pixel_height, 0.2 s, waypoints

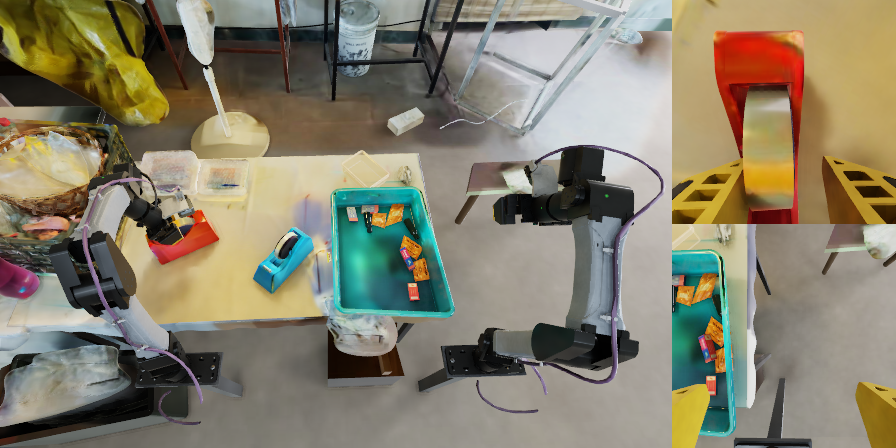R 442 686 433, -4 89 46, 100 2 4, 93. L -434 879 483, 31 95 10, 50 -7 -86, 43. Camera 987, 2 87 50, 100 -2 0

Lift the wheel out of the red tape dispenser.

L177227110507499502499
